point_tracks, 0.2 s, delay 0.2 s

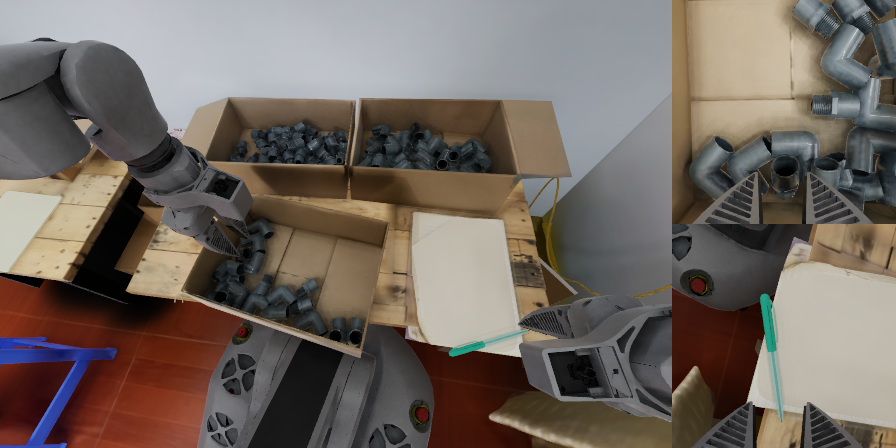R 281 164 411, 9 30 95, -12 -94 31, 34. L -189 36 558, 12 50 86, -29 85 -45, 30. Base. Camera 571, -8 -49 -87
0: (600.7, 349.9, 0.297)
1: (541.7, 361.0, 0.403)
2: (529.0, 320.2, 0.419)
10: (205.3, 208.7, 0.454)
11: (231.3, 254.4, 0.546)
12: (243.1, 231.4, 0.569)
base: (0.000, 0.000, 0.000)

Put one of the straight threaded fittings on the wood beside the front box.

0: (601.0, 349.8, 0.297)
1: (542.0, 361.2, 0.403)
2: (529.2, 319.8, 0.419)
10: (208.9, 214.3, 0.464)
11: (233.9, 258.8, 0.555)
12: (245.3, 236.3, 0.578)
base: (0.000, 0.000, 0.001)
